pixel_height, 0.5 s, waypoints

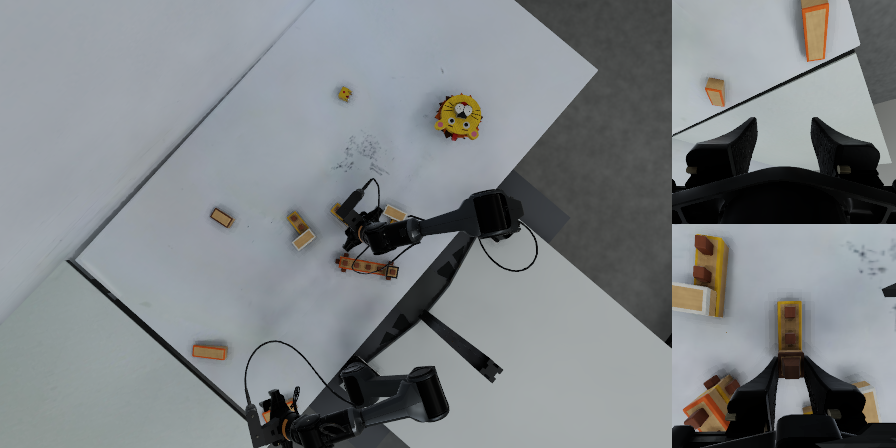R 52 1310 51, -18 97 16, 65 0 76, 31. L -172 1172 -424, -55 82 -13, 24 1 -97, 55. Camera 1340, 0 100 4, 100 0 0

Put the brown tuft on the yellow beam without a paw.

R356225034500500500518 L267416169499500500501
